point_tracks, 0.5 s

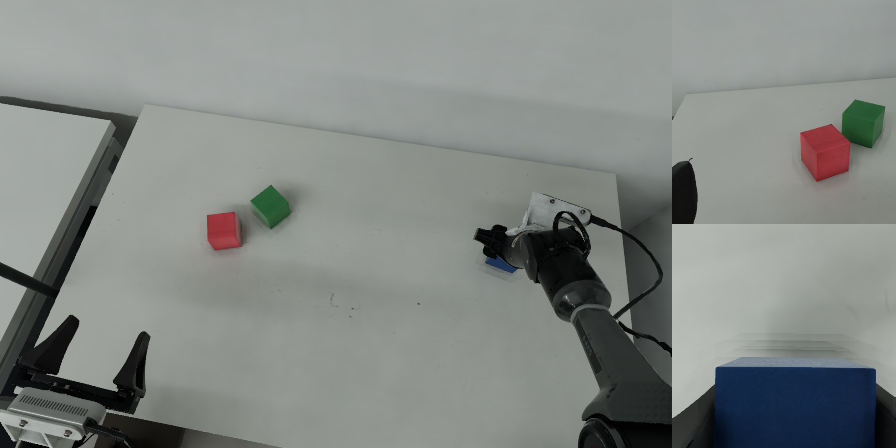R 301 45 752, 15 5 99, 92 35 -16, 48. L -293 142 545, 20 -82 53, 98 21 -4, 89. Camera 749, 0 -41 -91
0: (527.9, 250.1, 0.634)
1: (489.2, 242.4, 0.758)
2: (527.5, 256.6, 0.747)
10: (52.7, 439.4, 0.481)
11: (145.6, 345.6, 0.543)
12: (63.8, 326.8, 0.547)

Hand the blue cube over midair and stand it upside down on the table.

0: (528.5, 240.2, 0.528)
1: (475.8, 230.8, 0.645)
2: (487.8, 240.4, 0.648)
10: (45.1, 422.7, 0.420)
11: (171.2, 343.2, 0.476)
12: (104.2, 312.2, 0.518)
